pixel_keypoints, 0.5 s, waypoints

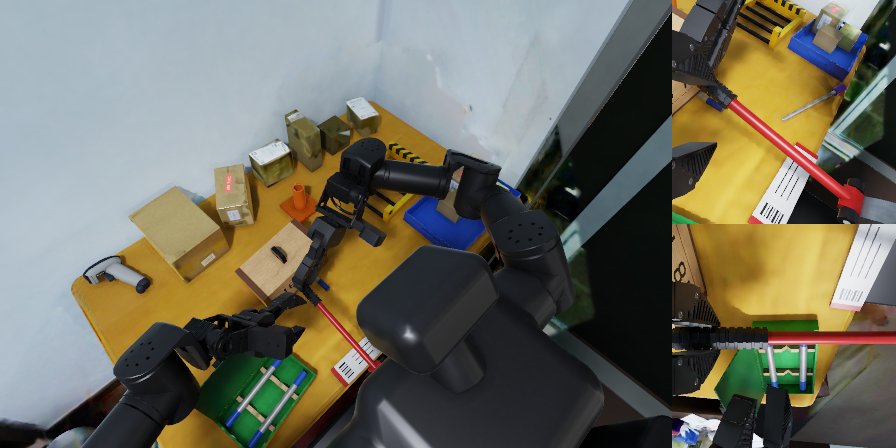R -81 145 901, -42 87 28, -43 8 -90, 22. L -83 205 833, 50 -2 87, -6 100 5, 55. Camera 1002, 0 -56 -83

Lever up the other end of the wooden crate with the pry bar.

R487526500469587489464590511 L421626531455643523471602501
